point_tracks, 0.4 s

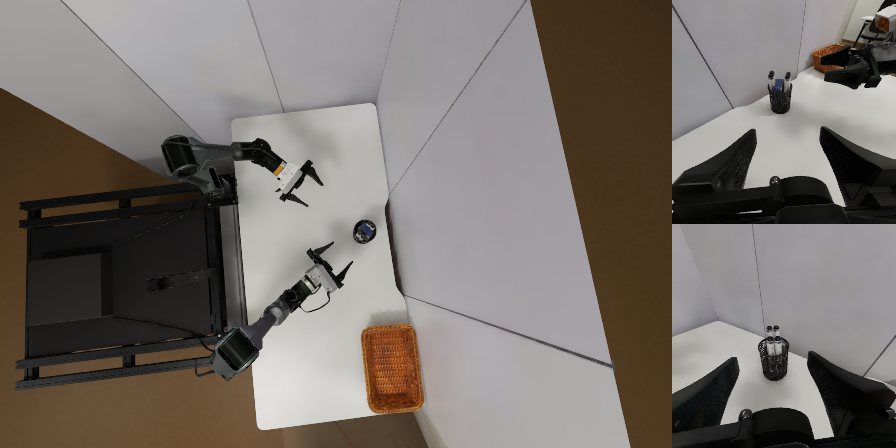R 14 102 1139, 72 -63 28, 68 73 -10, 84. L -81 -105 1163, 74 57 37, -57 81 -11, 84. Camera 1320, 0 -14 -99
0: (313.9, 278.6, 1.105)
1: (329.8, 243.0, 1.144)
2: (350.9, 265.9, 1.134)
10: (284.7, 171.7, 1.120)
11: (303.5, 205.8, 1.158)
12: (321.1, 181.4, 1.169)

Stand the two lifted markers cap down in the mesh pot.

0: (313.4, 278.9, 1.101)
1: (329.3, 242.9, 1.139)
2: (350.7, 266.1, 1.128)
10: (284.7, 171.6, 1.119)
11: (303.5, 205.8, 1.157)
12: (321.2, 181.4, 1.169)
